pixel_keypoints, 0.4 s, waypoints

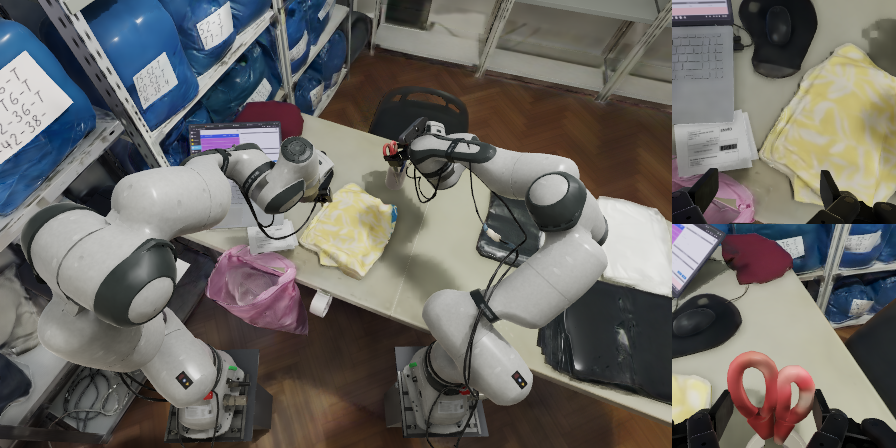R 202 -260 1332, -56 -13 82, 66 -67 35, 71. L -87 -60 1115, -1 27 96, 100 -1 2, 89. Camera 1164, 1 -52 -86

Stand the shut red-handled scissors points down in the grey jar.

R580391500546407498564380502 L469449500489470500453471500
